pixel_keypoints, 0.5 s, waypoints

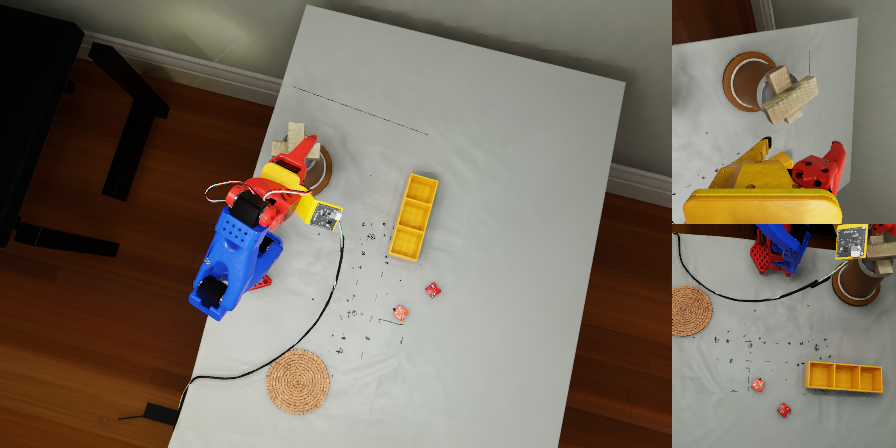R -49 -77 650, 29 -34 90, 37 -83 -43, 59. Camera 800, 0 -14 -99

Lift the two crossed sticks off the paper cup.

R410432519434433513434371533
